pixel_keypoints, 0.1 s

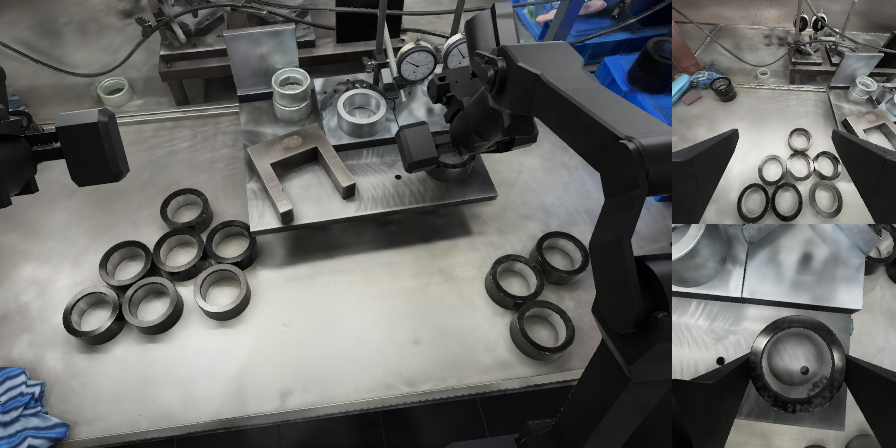R 168 -104 681, -11 17 98, 96 -23 15, 71. L -287 -77 453, -12 -32 94, 99 -15 7, 86. Camera 628, -1 -54 -84

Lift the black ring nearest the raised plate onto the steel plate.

R644351504578408502643386504 L141423500267375500158396500
